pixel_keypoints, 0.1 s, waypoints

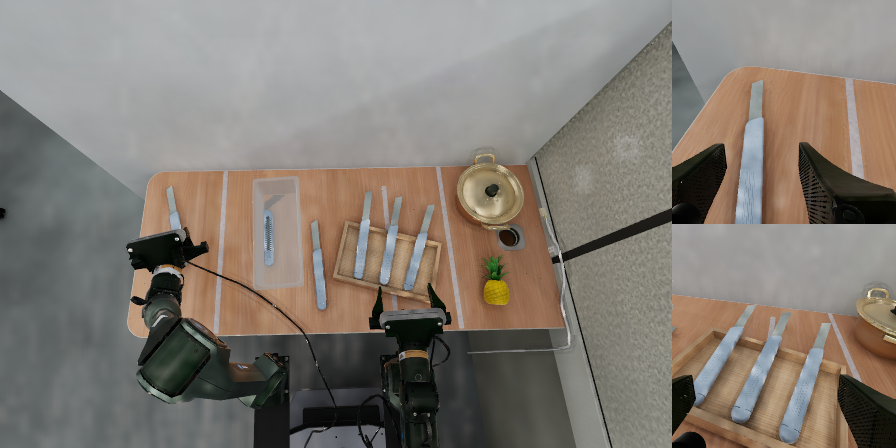R 153 148 803, -1 -76 65, 99 -9 -9, 100. L -395 28 887, -22 -61 76, 97 -24 9, 51. Camera 931, 0 -32 -95

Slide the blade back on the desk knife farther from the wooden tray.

L329566517349513517323523519
